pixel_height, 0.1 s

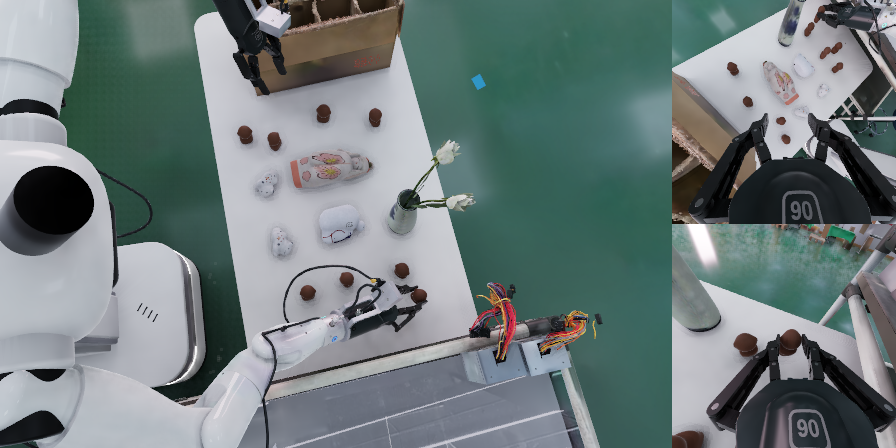R 203 1259 133, 81 49 32, 47 -21 -86, 38. L -144 1046 601, 33 84 -43, -46 -25 -85, 69. Camera 1333, 0 97 24, 100 0 0

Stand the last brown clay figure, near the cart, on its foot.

R418298064503505501462 L274082287500500500501
